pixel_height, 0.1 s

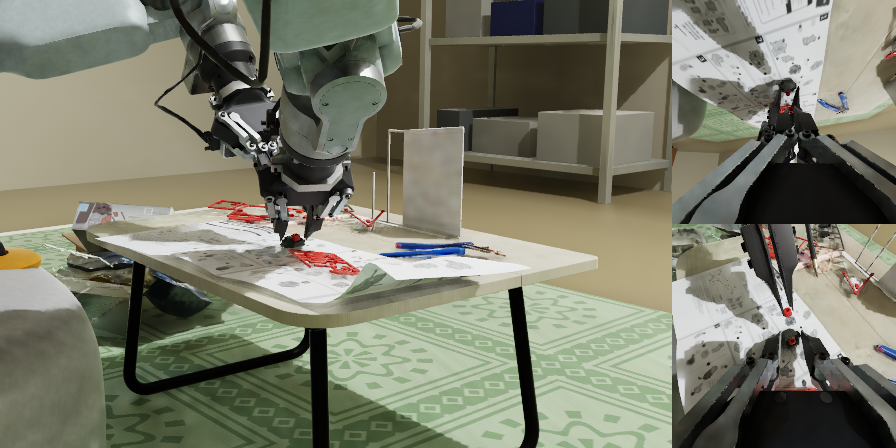R -45 179 904, -16 66 73, 98 -1 21, 24. L -56 141 917, 39 76 -52, 87 -12 48, 6. Camera 198, 0 18 98, 100 0 0

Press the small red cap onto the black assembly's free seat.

R293237017499500500476 L286207047487496508494
